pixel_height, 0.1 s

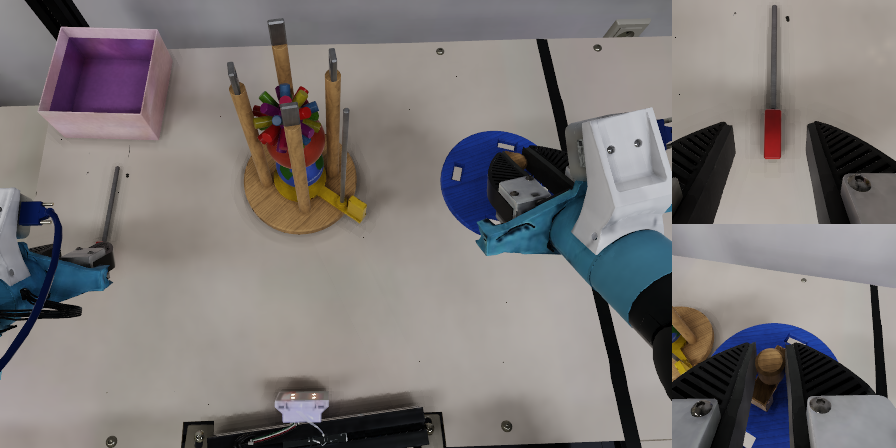R 180 412 208, -20 56 80, 97 0 24, 20. L -313 555 157, 1 83 55, 100 -3 2, 47. Camera 622, 1 94 33, 100 -1 0

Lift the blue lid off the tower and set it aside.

R519177181502504500480 L077253067500500500501
